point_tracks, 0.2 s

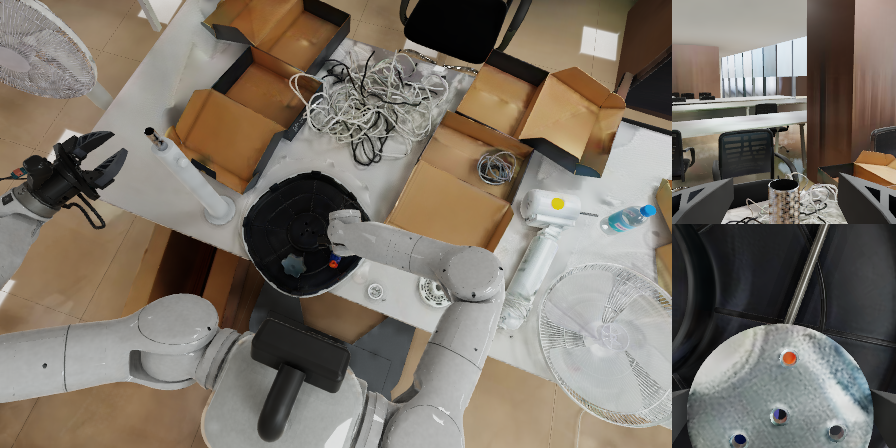R 20 62 1076, -2 15 99, 100 -6 3, 84. L -450 -161 701, 75 -64 14, 66 72 -23, 60. Camera 1120, 0 -31 -95
0: (344.0, 240.1, 0.958)
1: (325.7, 245.0, 1.075)
2: (359.0, 242.9, 1.078)
10: (63.7, 181.7, 0.684)
11: (124.6, 157.8, 0.692)
12: (104.8, 131.9, 0.710)

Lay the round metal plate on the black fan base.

0: (333.9, 235.1, 0.962)
1: (323.3, 240.3, 1.080)
2: (343.5, 238.7, 1.082)
10: (63.7, 181.7, 0.684)
11: (124.6, 157.8, 0.691)
12: (104.7, 131.8, 0.710)
